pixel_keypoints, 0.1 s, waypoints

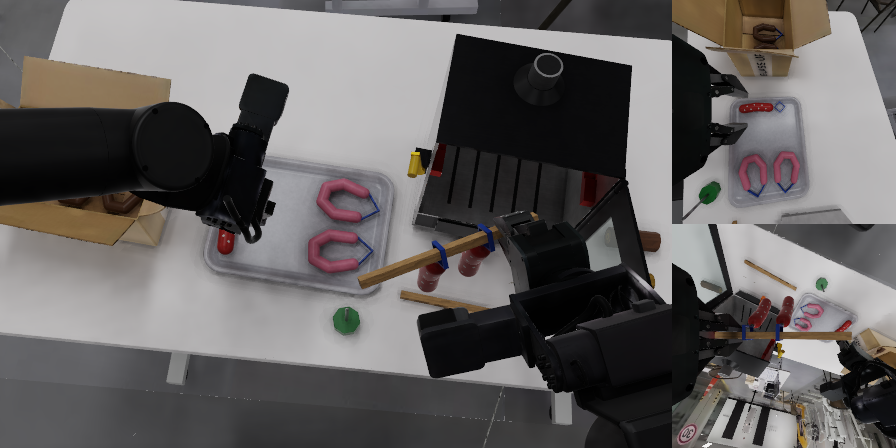R 177 6 649, -9 -40 91, -25 -88 -41, 10. L -133 -20 844, -15 14 98, 95 30 10, 44. Camera 894, 0 -37 -93

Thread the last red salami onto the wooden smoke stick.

R723597500676522497674497503 L403450516425489514375466511
